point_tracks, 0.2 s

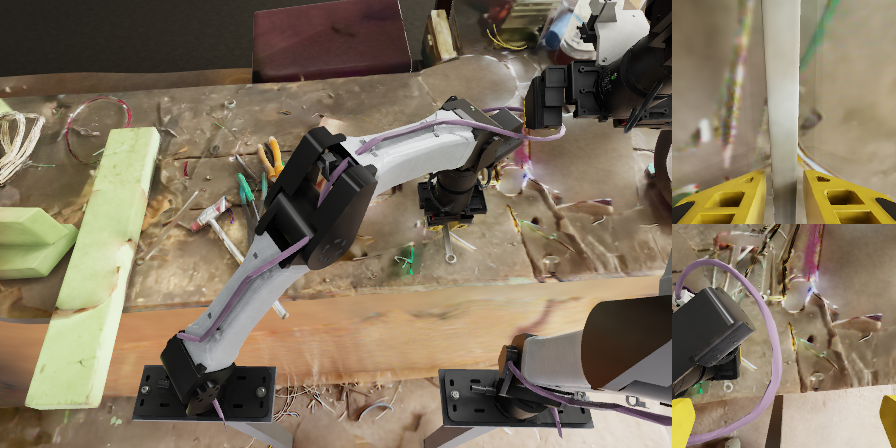R 300 -131 540, 6 8 100, 100 0 -6, 94. L 193 0 785, 8 51 86, 100 -6 -6, 19. Camera 710, -4 -51 -86
0: (644.3, 76.0, 0.421)
1: (533.9, 117.3, 0.544)
2: (630.4, 116.0, 0.537)
10: (455.0, 184.5, 0.682)
11: (455.8, 223.2, 0.784)
12: (433.8, 224.6, 0.786)

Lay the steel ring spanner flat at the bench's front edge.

10: (453.7, 191.4, 0.694)
11: (456.6, 228.9, 0.797)
12: (425.0, 230.1, 0.798)
